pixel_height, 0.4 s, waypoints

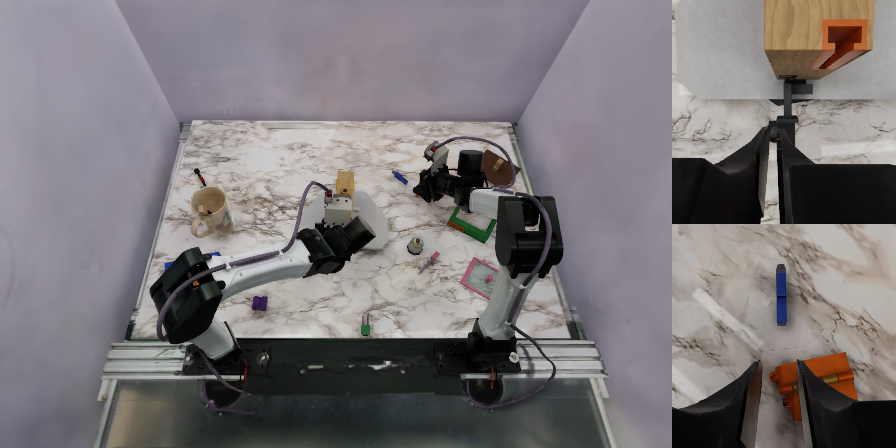R 256 906 649, -58 50 64, 74 -1 68, 29. L 0 849 423, 3 69 72, 100 1 -5, 6. Camera 951, 1 87 50, 100 -1 0

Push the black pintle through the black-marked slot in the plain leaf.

R420186046500501500500 L334243102500499499494
